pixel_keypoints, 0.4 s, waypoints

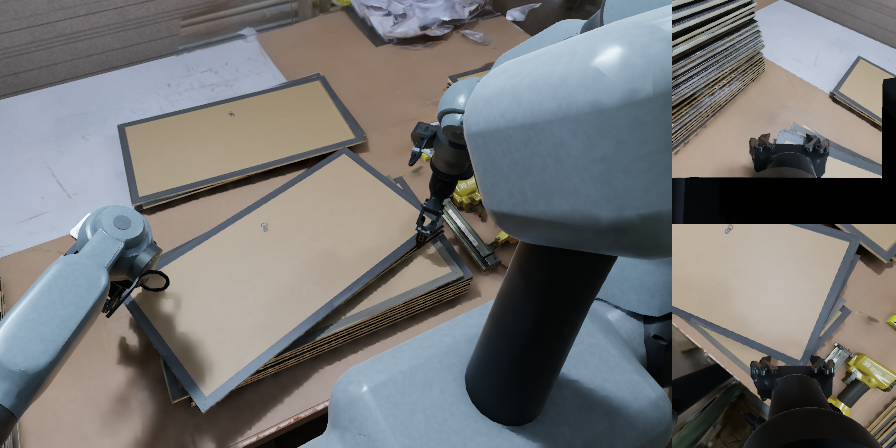R 183 15 1039, -10 65 75, 42 -66 63, 89. L -392 114 950, -35 31 88, 50 -73 46, 89. Camera 911, 0 -63 -78

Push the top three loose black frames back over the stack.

R604433488582524491598470490 L281566476303553479262624479
